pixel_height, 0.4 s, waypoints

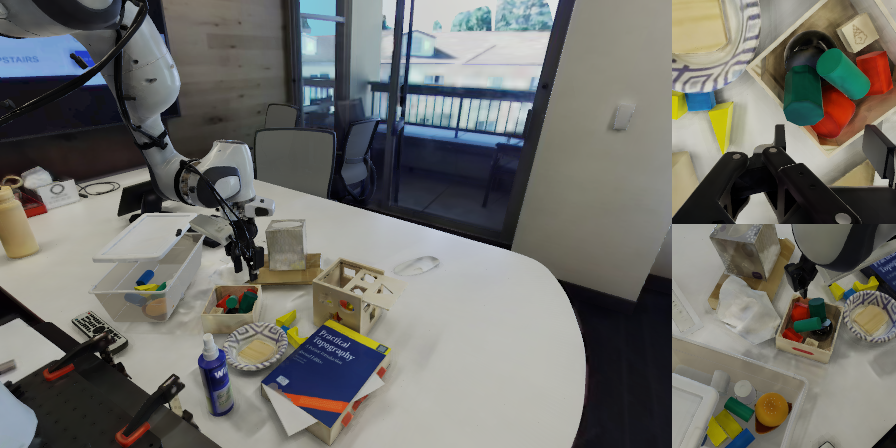R -234 522 792, 0 100 -3, -77 2 64, 60. Camera 658, 0 43 90, 100 0 0

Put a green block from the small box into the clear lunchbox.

R250295071503489500501
